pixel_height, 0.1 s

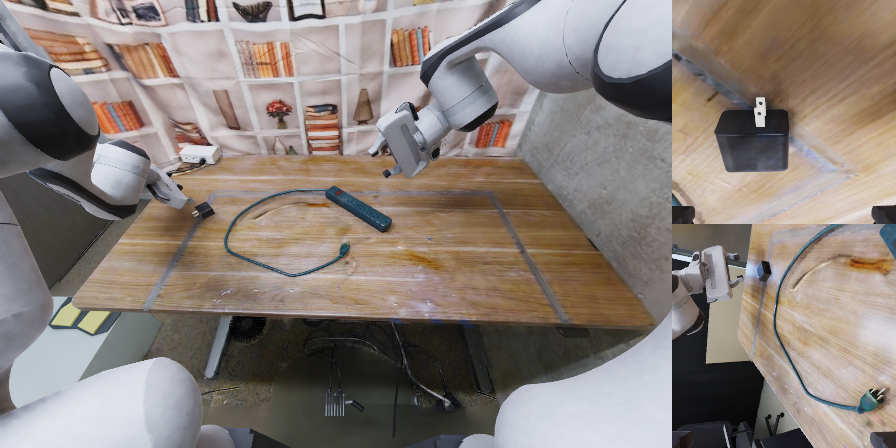R 110 380 575, -80 53 -29, 49 85 18, 78. L -499 534 649, 42 80 43, -69 -3 72, 77. Camera 628, -1 73 69, 100 2 0

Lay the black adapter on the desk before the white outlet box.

R381163248500500500499 L181193115496500498501
